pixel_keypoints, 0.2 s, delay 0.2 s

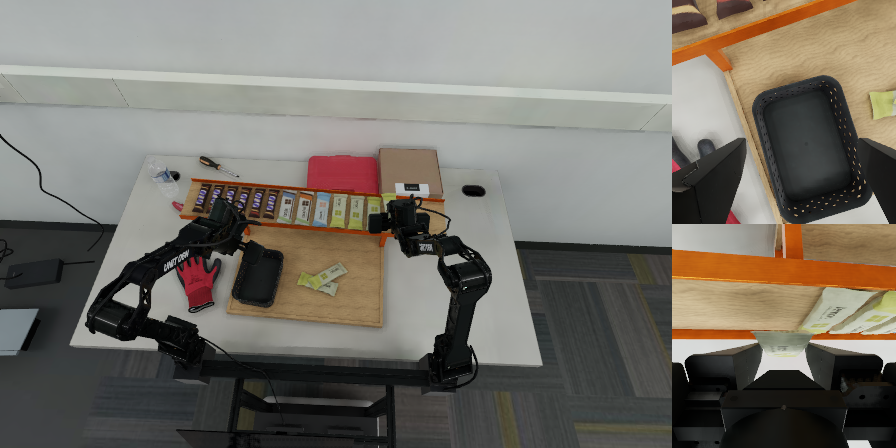R 186 -28 1175, -8 -36 93, -100 2 -8, 44. L -279 65 1066, 16 13 98, 90 38 -20, 64. Camera 1213, 3 -50 -86

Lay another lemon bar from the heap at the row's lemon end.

R563510510564490507549489511 L388528500420542499394523501
